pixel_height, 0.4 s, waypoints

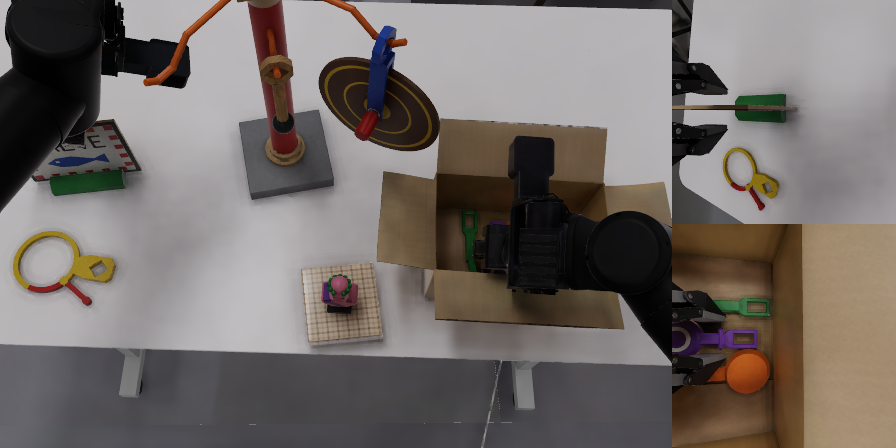R 224 836 326, 2 95 32, 100 0 -7, 35. L -340 723 458, -33 94 -5, 13 -1 -99, 34. Camera 861, 0 91 40, 100 0 0

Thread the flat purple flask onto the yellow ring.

R498254021499500500465 L074110174504510500501
